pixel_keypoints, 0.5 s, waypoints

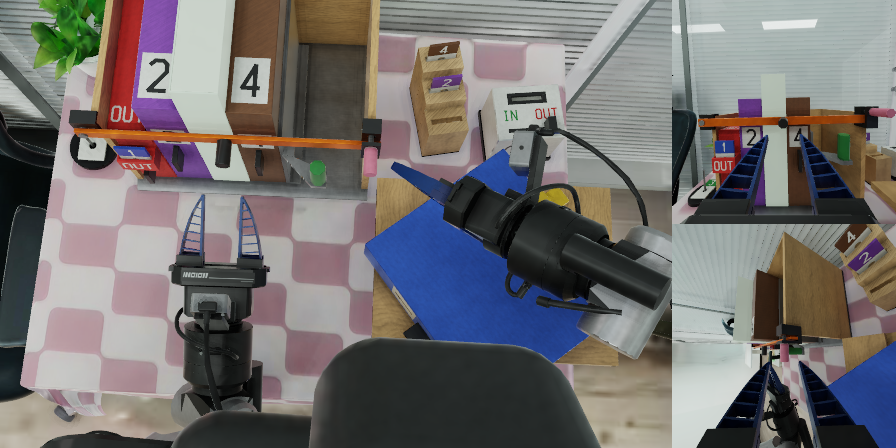R 86 -55 877, -73 -45 52, 47 24 85, 41. L -143 -23 932, 5 -99 -10, 100 5 -1, 45. Camera 1106, 0 -25 -97

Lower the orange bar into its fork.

done
